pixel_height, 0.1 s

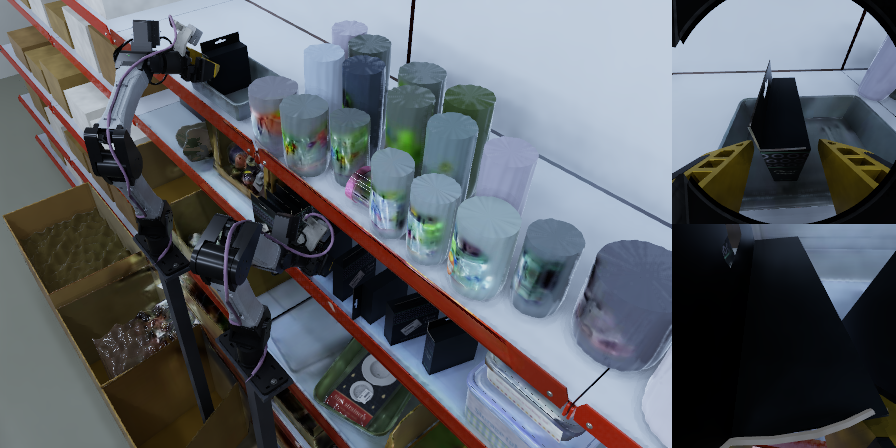R -41 1057 1064, 56 58 59, 72 0 -69, 45. L -342 697 1430, 75 30 59, 62 -2 -78, 68. Camera 1118, 0 67 75, 100 0 0

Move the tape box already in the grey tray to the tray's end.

R323254064502498499455 L212060425504498499500
